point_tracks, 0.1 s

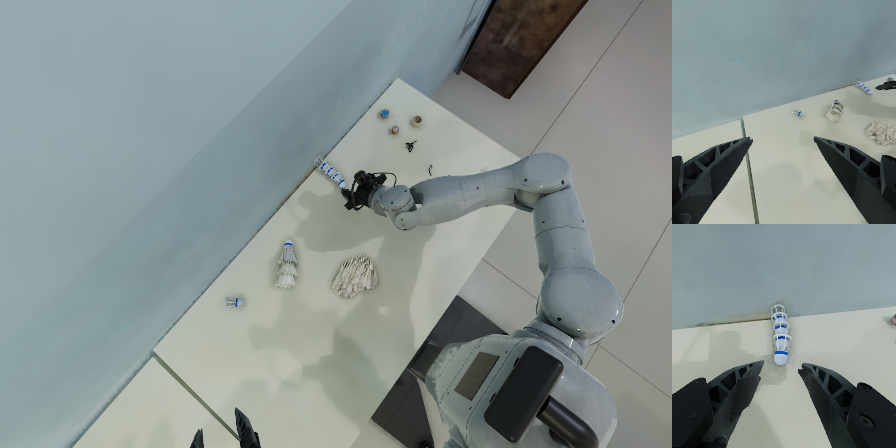R 49 -119 1049, -46 -34 82, 76 -62 17, 49. L -247 425 712, -38 -53 76, 88 -46 12, 79. Camera 1045, 0 -26 -96
0: (372.8, 196.4, 0.951)
1: (343.2, 192.6, 1.043)
2: (360.0, 179.2, 1.055)
10: (227.0, 489.0, 0.621)
11: (240.7, 412.7, 0.718)
12: (197.6, 437.4, 0.706)

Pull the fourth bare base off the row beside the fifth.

0: (371.2, 196.0, 0.957)
1: (342.0, 192.3, 1.050)
2: (358.8, 178.9, 1.062)
